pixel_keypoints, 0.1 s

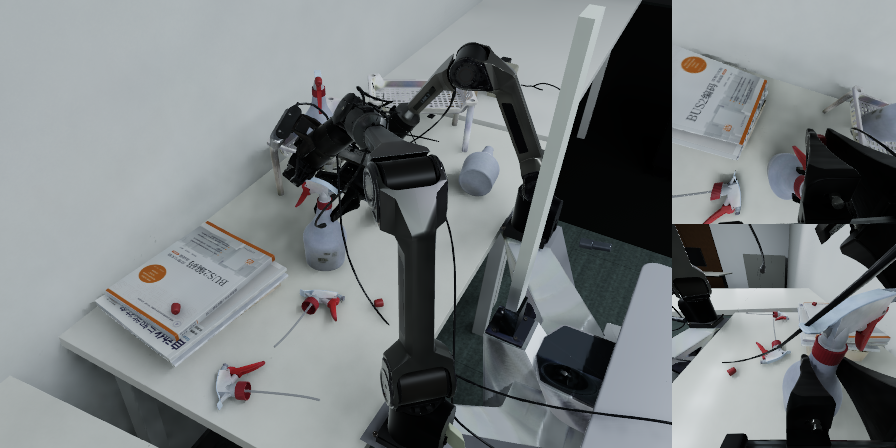R -19 -27 1183, -56 70 -44, -82 -39 41, 32. L -86 -105 1139, -57 33 75, 35 -73 59, 14. Camera 834, 0 -79 -62

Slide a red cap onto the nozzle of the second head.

R522421500494484508486478496 L490382501458415499453428502
